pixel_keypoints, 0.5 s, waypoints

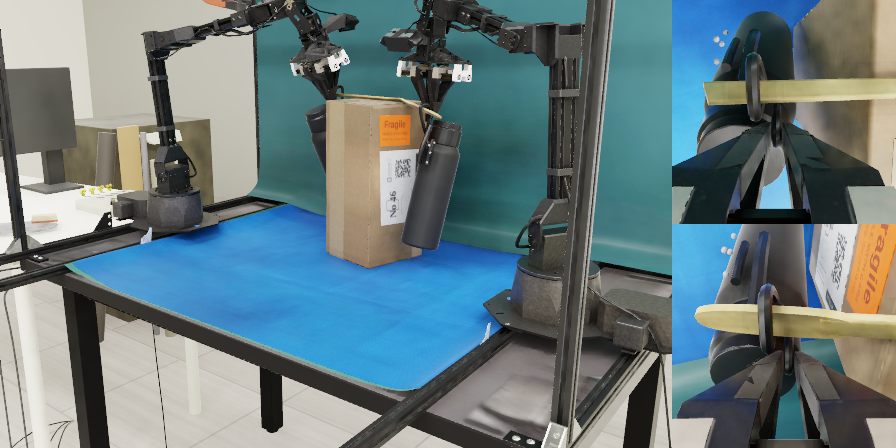R 188 -225 1321, -5 97 26, -67 -22 71, 5. L -11 -282 1470, 36 85 39, 60 11 -79, 5. Camera 438, 0 -97 -25

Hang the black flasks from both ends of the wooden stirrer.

R603241504597335500589333497 L474237499496315501491314498
